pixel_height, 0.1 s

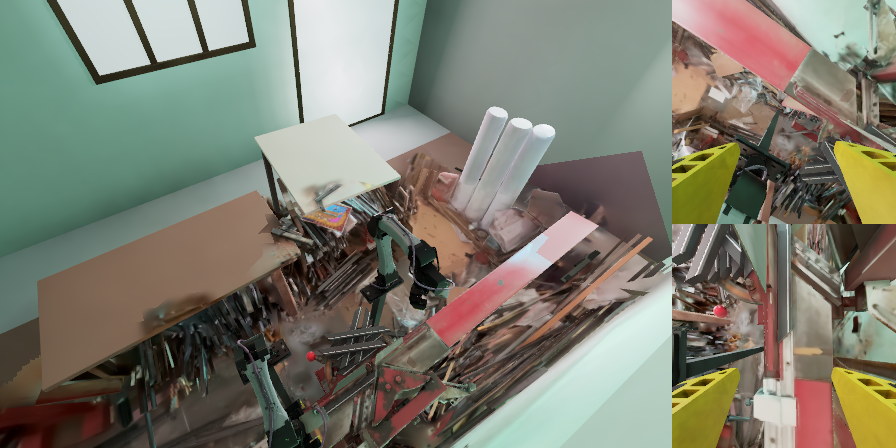R -91 1227 169, 34 88 34, 54 11 -83, 94. L 343 1125 585, 23 97 -9, -37 1 -93, 94. Camera 1349, 0 76 65, 100 0 0

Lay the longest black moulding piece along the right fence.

R309423135495500497501 L423295223500500500499
